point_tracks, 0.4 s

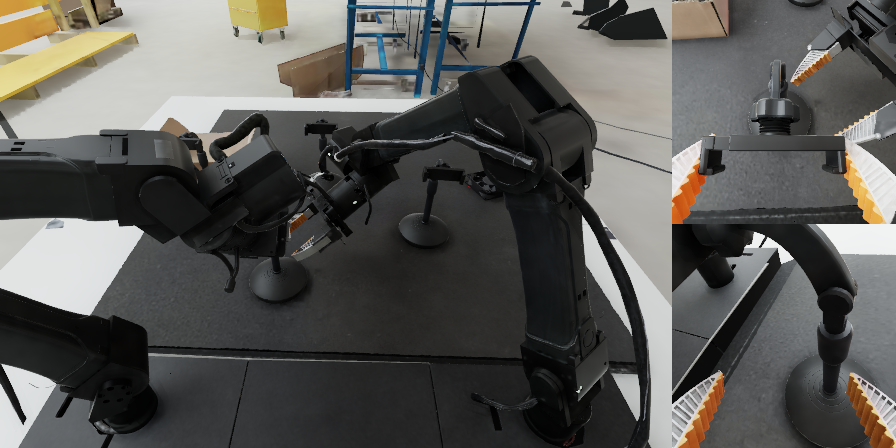R -72 29 629, -77 64 3, -34 -45 83, 80. L -121 12 541, 4 8 100, 100 5 -5, 73. Camera 561, 0 -76 -65
0: (347.8, 196.3, 0.625)
1: (301.9, 255.6, 0.588)
2: (287.8, 227.4, 0.670)
10: (227.7, 226.4, 0.421)
11: (286.1, 233.6, 0.539)
12: (224.4, 230.6, 0.543)

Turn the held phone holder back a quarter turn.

0: (353.4, 180.6, 0.611)
1: (301.5, 238.4, 0.590)
2: (290.6, 202.5, 0.668)
10: (219.8, 209.7, 0.404)
11: (276.1, 219.5, 0.522)
12: (222.7, 217.2, 0.525)
